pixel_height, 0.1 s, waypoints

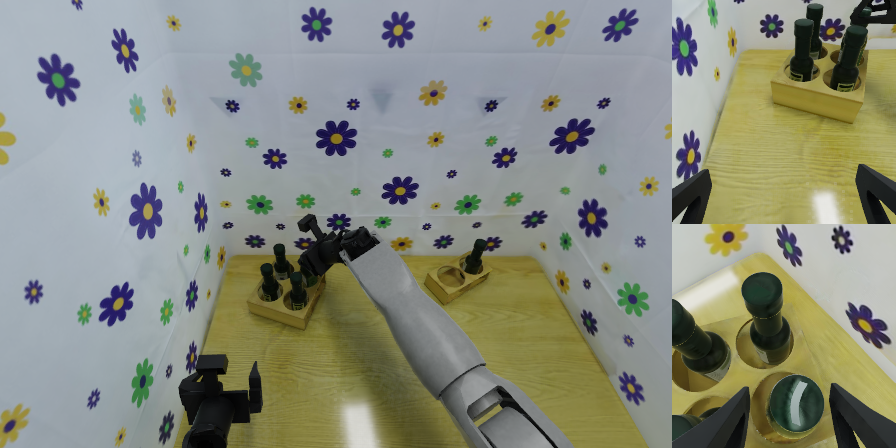R -73 655 593, -61 65 45, 60 1 80, 49. L -200 636 284, -5 40 92, 100 2 4, 89. Base. Camera 808, 0 67 74, 100 0 0

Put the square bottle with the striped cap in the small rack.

R310256146499501501501 L231370171500500500500
